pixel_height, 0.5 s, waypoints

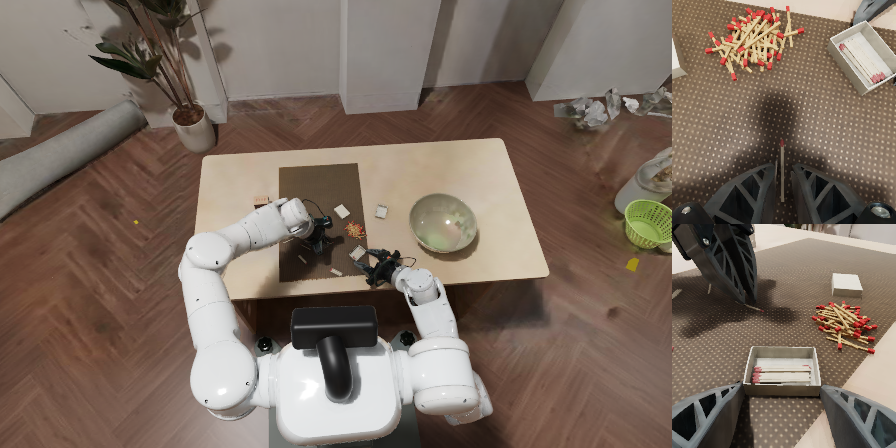R 80 1253 573, -63 47 61, 69 0 72, 49. L -42 1240 623, 42 90 12, 28 0 -96, 9. Camera 1262, 0 87 49, 100 1 0

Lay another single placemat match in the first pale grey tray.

R362257009500500500498 L327243011500499500499
